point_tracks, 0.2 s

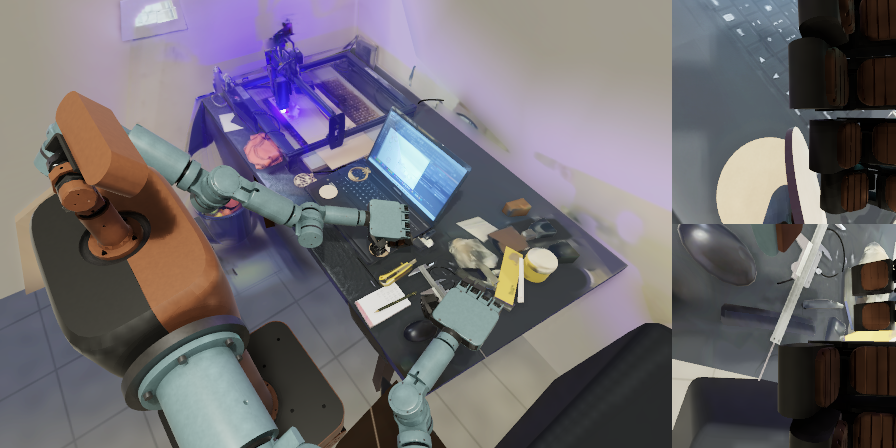R 276 200 895, 4 51 86, -90 38 -19, 52, tips -73 -70 110, -84 -132 118, -62 -145 115, -14 -81 62, 5 -92 53. L 164 64 1125, -14 46 88, 92 -26 28, 2, tips -69 78 104, -63 91 91, -37 87 75, -12 82 61, 8 92 53. Camera 977, 0 -61 -79
0: (467.4, 290.9, 0.792)
1: (467.2, 303.0, 0.902)
2: (441.1, 316.1, 0.888)
3: (-0.073, -0.070, 0.110)
4: (-0.084, -0.132, 0.118)
5: (-0.062, -0.145, 0.115)
6: (-0.014, -0.081, 0.062)
7: (0.005, -0.092, 0.053)
10: (403.7, 227.4, 1.019)
11: (395.1, 244.7, 1.128)
12: (388.3, 246.8, 1.122)
13: (-0.069, 0.078, 0.104)
14: (-0.063, 0.091, 0.091)
15: (-0.037, 0.087, 0.075)
16: (-0.012, 0.082, 0.061)
17: (0.008, 0.092, 0.053)

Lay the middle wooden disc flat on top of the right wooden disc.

0: (467.4, 290.9, 0.792)
1: (467.7, 302.9, 0.902)
2: (440.8, 316.4, 0.888)
3: (-0.072, -0.071, 0.110)
4: (-0.083, -0.131, 0.118)
5: (-0.061, -0.145, 0.115)
10: (403.7, 227.4, 1.019)
11: (394.7, 244.8, 1.128)
12: (388.7, 246.7, 1.122)
13: (-0.069, 0.077, 0.104)
15: (-0.037, 0.087, 0.076)
